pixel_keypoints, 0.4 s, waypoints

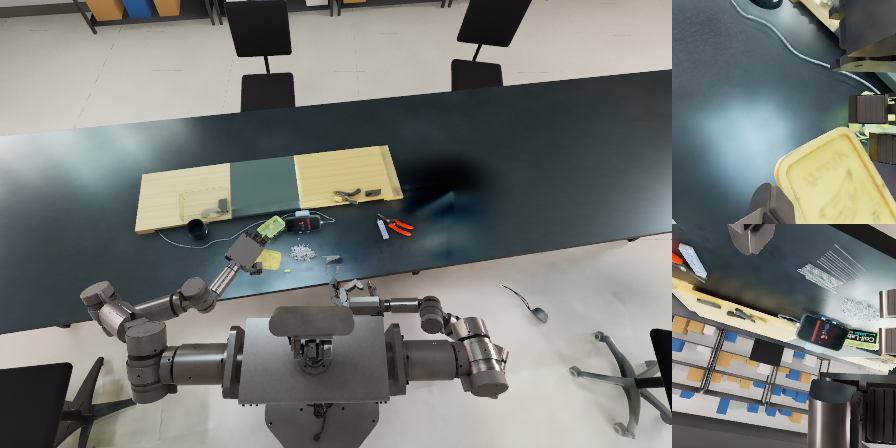R 72 222 1249, -6 -67 74, 97 14 21, 97, tips -59 -39 149, -89 -149 147, -65 -169 144, -6 -90 64. L -314 124 1298, -15 47 87, 3 -87 48, 66, tips -57 71 136, -74 156 130, -39 155 127, -11 105 32. Camera 1317, 2 -47 -88

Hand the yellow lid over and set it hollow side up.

R523630498502586497535591499t500500500i500501500m500500500r500500500 L425521498431527498426552505t500500500i500500500m500501500r500500500
